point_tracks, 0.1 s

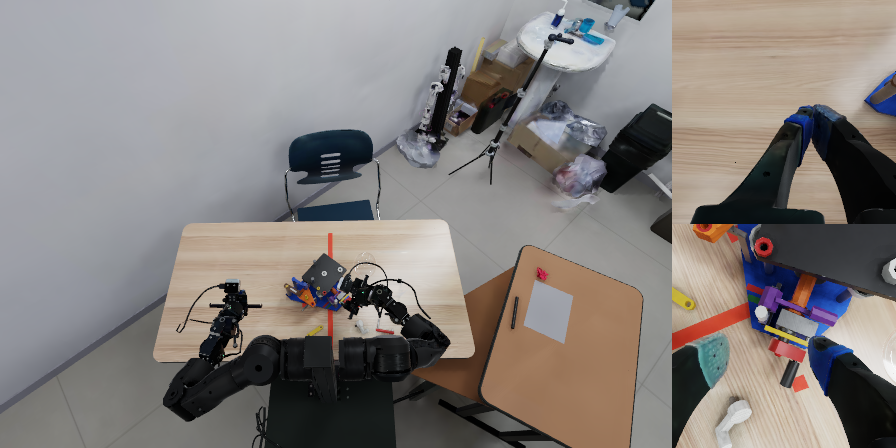R 32 264 1281, -56 17 81, 39 -81 44, 49. L -319 234 1202, 1 -33 95, 100 1 -1, 0. Camera 1359, -1 -53 -85
0: (365.4, 296.2, 1.183)
1: (341.2, 304.9, 1.265)
2: (348.4, 288.0, 1.296)
10: (232.6, 312.0, 1.089)
11: (245.7, 292.3, 1.202)
12: (239.9, 292.3, 1.202)

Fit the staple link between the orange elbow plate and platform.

0: (372.7, 299.4, 1.173)
1: (350.4, 310.4, 1.258)
2: (356.9, 292.7, 1.289)
10: (232.5, 312.0, 1.089)
11: (245.6, 292.3, 1.202)
12: (239.8, 292.2, 1.202)
